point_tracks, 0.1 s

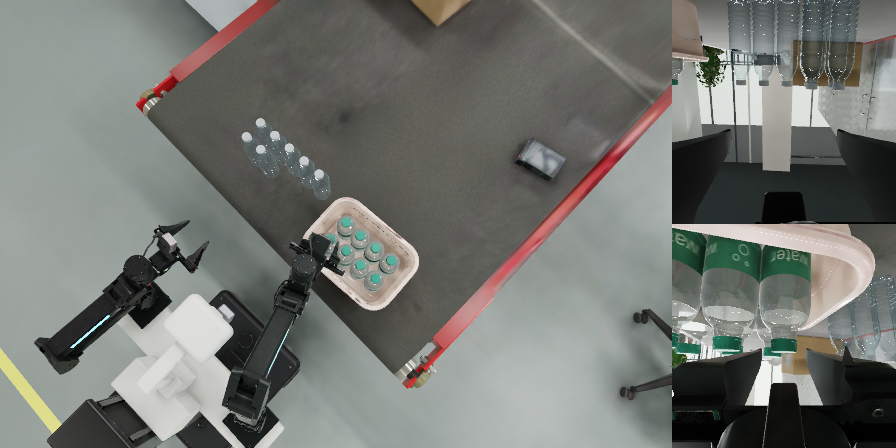R -22 51 1296, 42 -62 66, -88 -47 12, 46. L -409 29 1305, 72 -64 28, -69 -70 18, 84. Camera 1488, 0 -23 -97
0: (309.2, 270.0, 1.216)
1: (338.4, 247.1, 1.292)
2: (318.4, 236.2, 1.300)
10: (161.9, 261.1, 1.271)
11: (184.5, 221.4, 1.314)
12: (207.2, 246.3, 1.295)

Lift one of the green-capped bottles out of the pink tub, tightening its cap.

0: (310.2, 269.1, 1.221)
1: (339.2, 245.9, 1.296)
2: (319.3, 235.2, 1.304)
